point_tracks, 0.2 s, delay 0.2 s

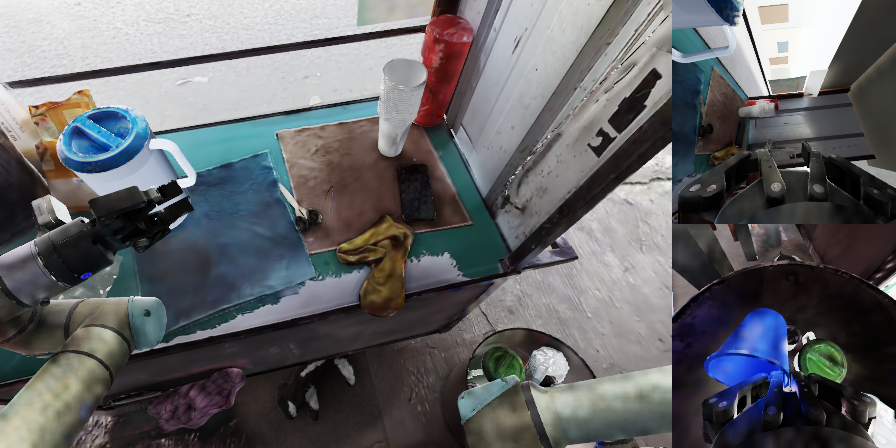R 582 523 1072, -35 45 82, 7 -86 51, 8. L -228 -37 528, 80 -51 31, 10 -39 -92, 50. Camera 1607, 0 -48 -88
0: (569.5, 399.3, 0.974)
1: (534.6, 406.9, 1.065)
2: (532.7, 396.3, 1.079)
10: (95.7, 242.0, 0.491)
11: (171.3, 186.8, 0.496)
12: (185.4, 208.5, 0.560)

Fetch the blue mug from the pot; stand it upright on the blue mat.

0: (601.5, 393.8, 0.850)
1: (559.1, 401.1, 0.944)
2: (557.2, 392.6, 0.954)
10: (68.5, 261.3, 0.473)
11: (142.9, 198.5, 0.479)
12: (164.5, 223.6, 0.540)
